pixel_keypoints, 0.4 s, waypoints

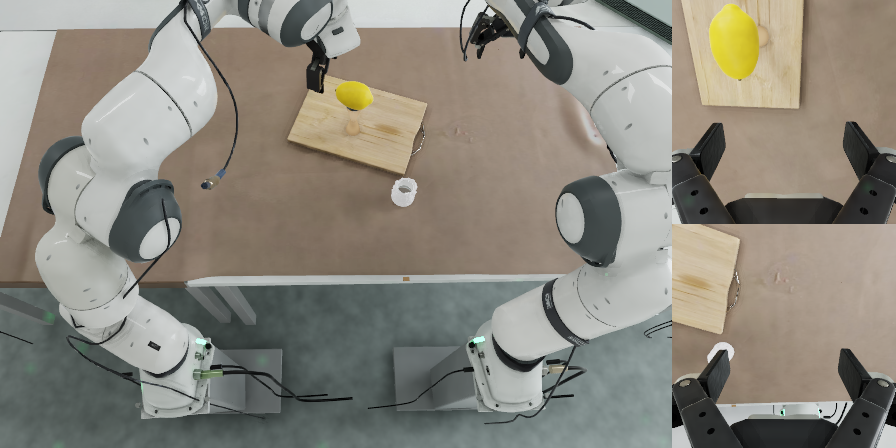R 350 -359 1050, 1 42 91, 100 1 -1, 88. L -22 -320 1049, 0 31 95, -32 90 -29, 87. Camera 1148, 1 -39 -92

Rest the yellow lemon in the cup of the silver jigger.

R681182500 L486224501480313499499250501
